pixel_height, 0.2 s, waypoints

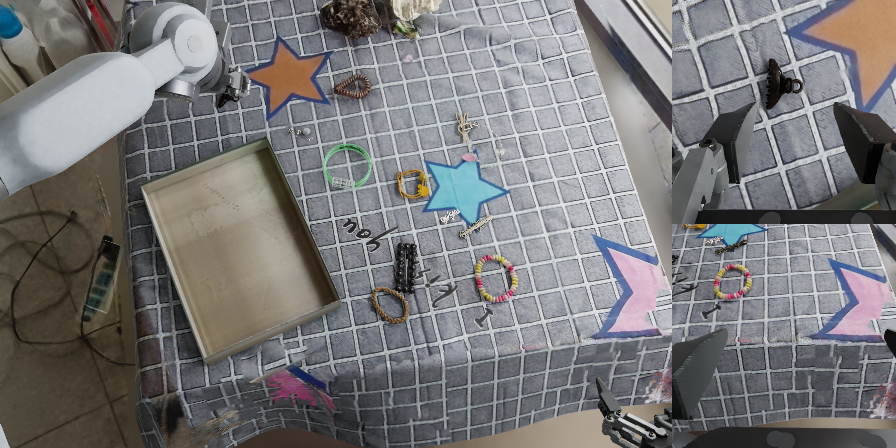R 366 825 117, -10 60 79, 99 2 11, 98. L -174 912 572, 5 93 37, 99 -1 -13, 53. Camera 972, 0 93 36, 100 0 0

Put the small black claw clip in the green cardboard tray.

L226089038500498501499
